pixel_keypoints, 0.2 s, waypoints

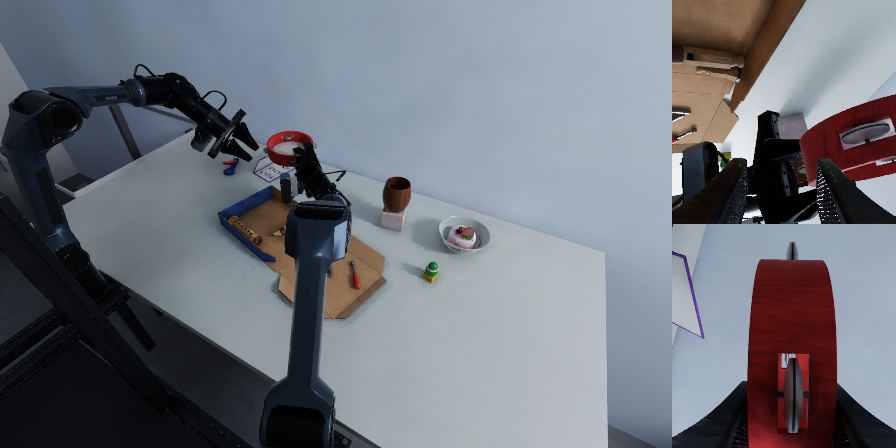R -103 -180 920, -46 -64 61, 3 -70 -71, 34. L -226 -191 888, 69 56 46, 30 -80 52, 35. Camera 657, 0 -74 -67

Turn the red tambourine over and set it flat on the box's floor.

R478443509459417504456398512 L375344500420380502409405498
